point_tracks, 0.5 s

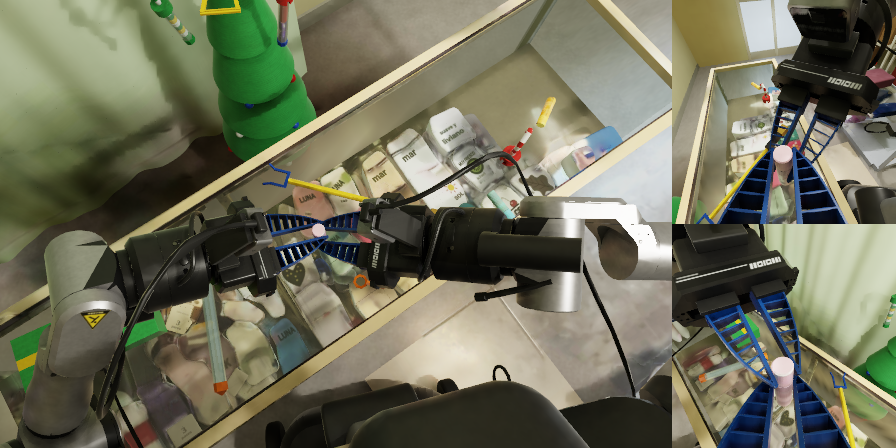R -18 17 655, -89 -5 45, 18 -95 25, 17. L -28 12 633, 88 -20 44, 33 91 -24, 17. Camera 910, 0 -25 -97
0: (406.5, 242.1, 0.601)
1: (320.2, 249.2, 0.651)
2: (325.2, 223.6, 0.660)
10: (226.2, 254.2, 0.580)
11: (319.2, 246.2, 0.628)
12: (310.3, 220.6, 0.637)

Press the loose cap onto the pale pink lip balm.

0: (406.0, 243.0, 0.608)
1: (322.0, 244.3, 0.660)
2: (324.8, 230.5, 0.665)
10: (225.5, 254.0, 0.582)
11: (316.1, 239.7, 0.632)
12: (311.2, 225.9, 0.637)
